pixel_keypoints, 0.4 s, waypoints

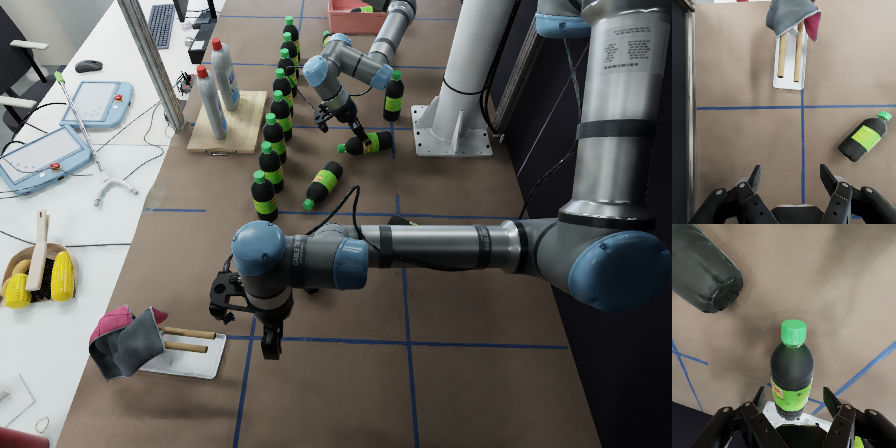R 99 -296 1362, 52 49 69, -25 -69 68, 88. L -115 215 805, -2 60 80, 4 -80 60, 88. Camera 993, 0 -58 -81

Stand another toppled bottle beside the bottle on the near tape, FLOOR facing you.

R512350517535398514524370518
